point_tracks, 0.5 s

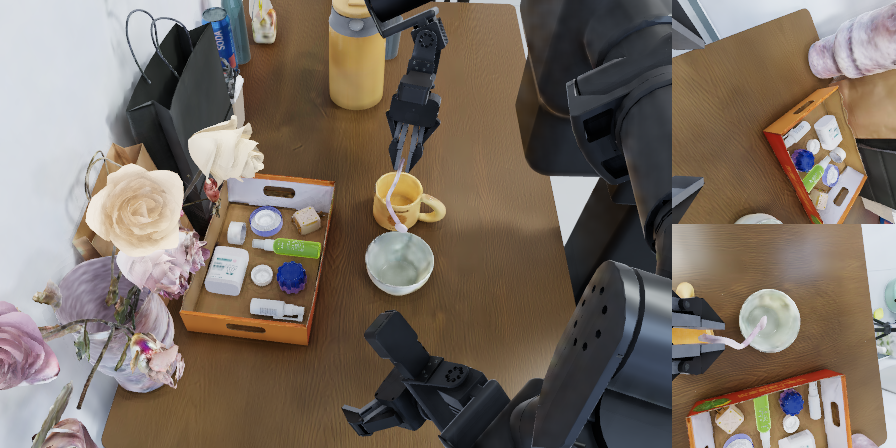R 118 -109 1024, -15 89 43, -96 -23 15, 14. L 44 225 838, -54 9 83, 62 -62 47, 106. Camera 950, -1 -61 -79
0: (418.2, 93.9, 0.973)
1: (413.1, 163.6, 1.022)
2: (394.2, 159.4, 1.026)
10: (423.0, 393.5, 0.738)
11: (392.4, 349.1, 0.868)
12: (339.8, 415.1, 0.808)

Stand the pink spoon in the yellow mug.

0: (420.6, 72.9, 0.987)
1: (410.6, 139.3, 1.048)
2: (399.7, 136.7, 1.051)
10: (422.9, 393.5, 0.738)
11: (392.2, 349.3, 0.867)
12: (339.8, 415.1, 0.808)
